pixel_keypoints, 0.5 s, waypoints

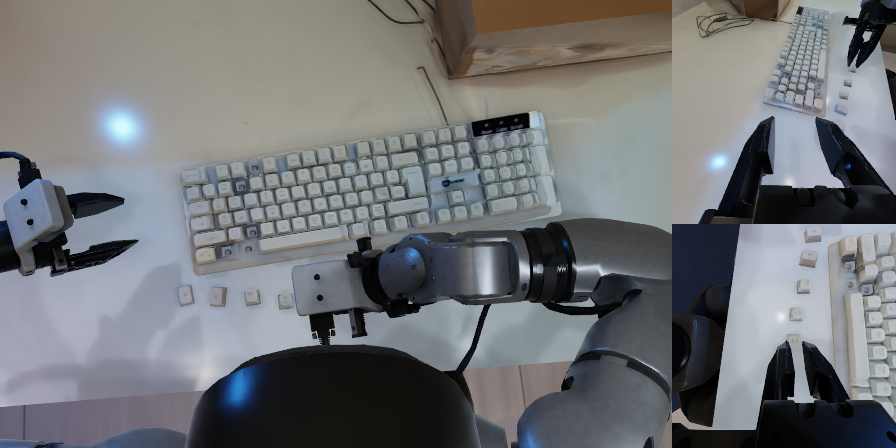R -14 83 660, -57 26 78, -17 -97 20, 13. L -232 -1 624, 78 -20 59, 39 90 -21, 44. Camera 689, 0 -19 -98

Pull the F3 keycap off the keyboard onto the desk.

R555586517491625518488600514 L158533494293535492273450491
